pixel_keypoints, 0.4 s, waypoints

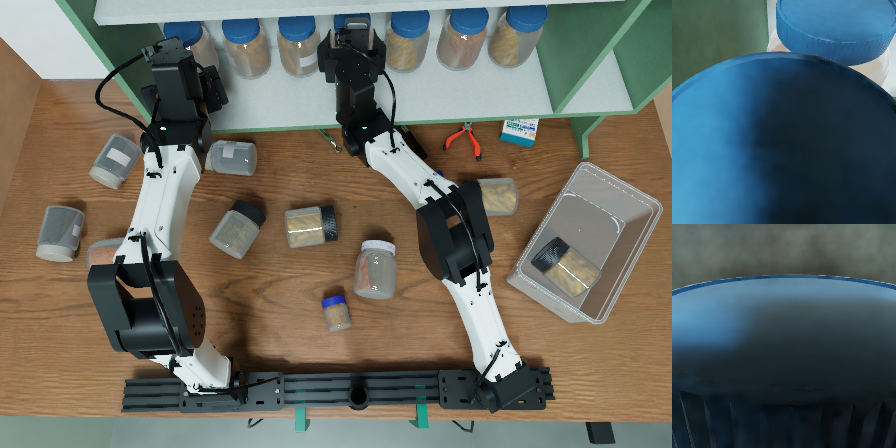R 32 -373 833, 2 -94 35, 100 1 -4, 83. L -281 -259 779, -32 -58 75, 93 -35 13, 84. Camera 916, -2 -35 -94

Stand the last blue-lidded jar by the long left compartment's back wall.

R516293506494220507538220508 L355329519375284517330306521
